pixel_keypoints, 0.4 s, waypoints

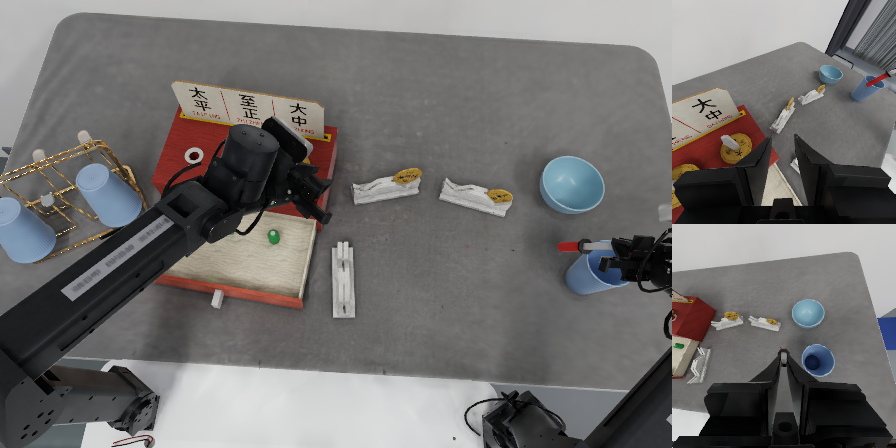R 404 29 674, -13 -32 94, 99 6 16, 9. L -25 -72 742, 60 -22 77, 69 62 -37, 28. Camera 876, 2 -38 -92

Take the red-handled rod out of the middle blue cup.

R791532535710506525721509528 L441432494517467455507425468
